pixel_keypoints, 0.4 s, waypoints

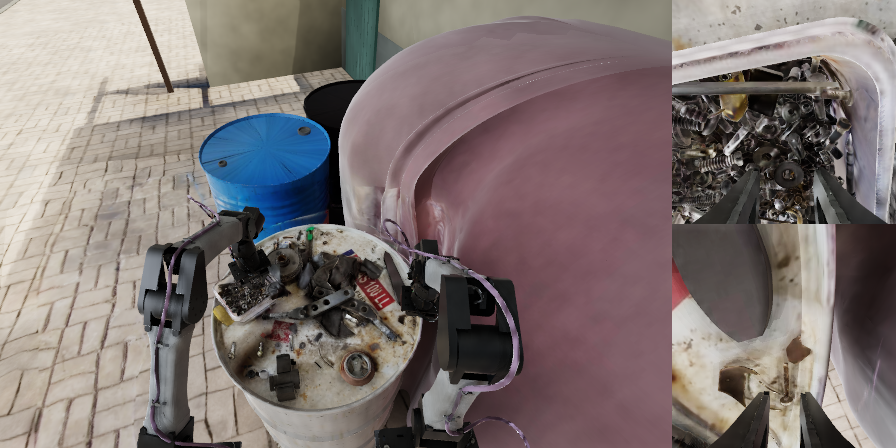R 214 237 870, 2 59 80, 99 8 -9, 14. L -231 170 942, 4 71 70, 85 -39 35, 28. Camera 834, -2 -70 -72

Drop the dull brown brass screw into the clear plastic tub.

R588604500575631499584633500 L413552512427588506415597509
